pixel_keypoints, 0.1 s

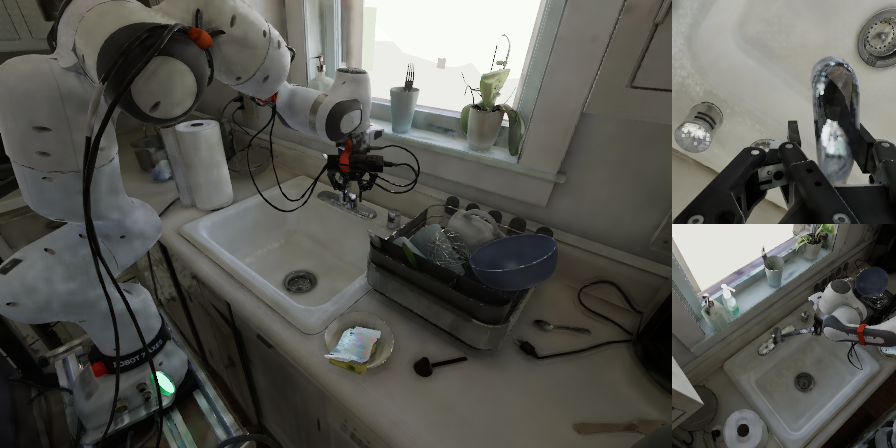R 48 -76 941, 4 75 66, -100 -1 7, 42. Camera 589, -1 -84 -55

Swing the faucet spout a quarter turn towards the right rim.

R521405500529460501511459497
